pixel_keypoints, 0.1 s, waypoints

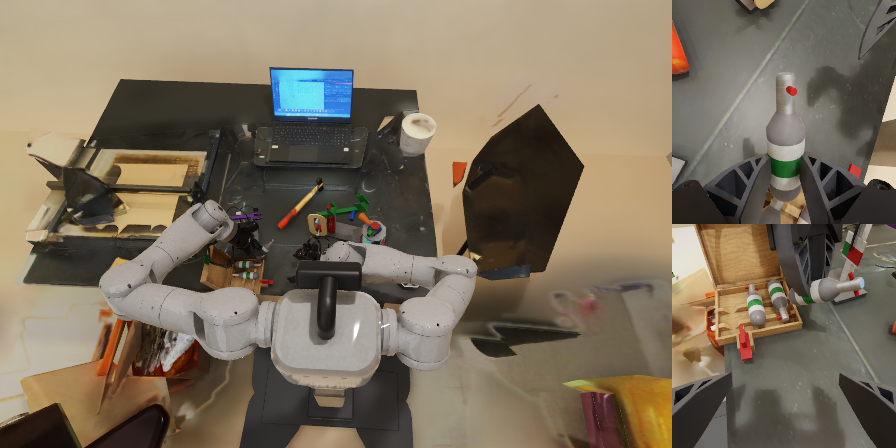R -146 149 1259, -72 15 68, 28 -83 49, 85. L -265 97 1302, 50 43 75, 44 62 -65, 26. Camera 1261, 1 -50 -86

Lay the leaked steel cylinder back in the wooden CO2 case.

R482560500452586498464543502 L404531484416565492416558479
